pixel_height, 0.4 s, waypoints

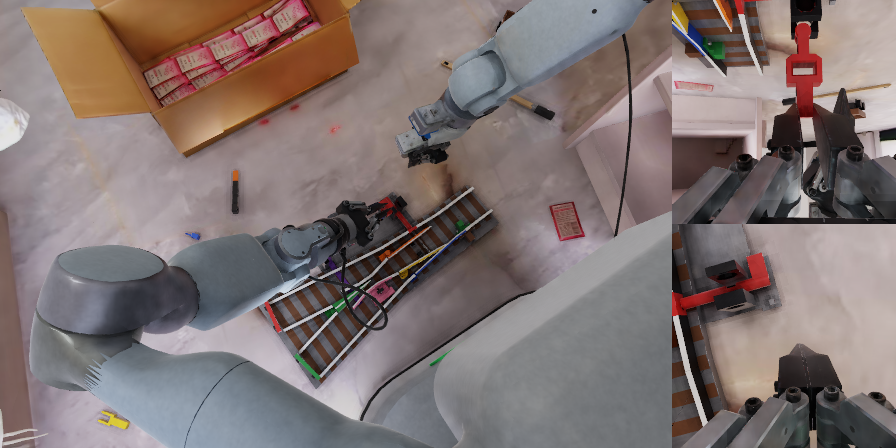R 161 984 383, -23 97 -10, -42 0 91, 0. L 102 943 276, 66 59 47, -57 -1 82, 10. Camera 1089, 0 97 25, 100 0 0

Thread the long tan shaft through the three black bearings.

R411166104 L395202134504498495490
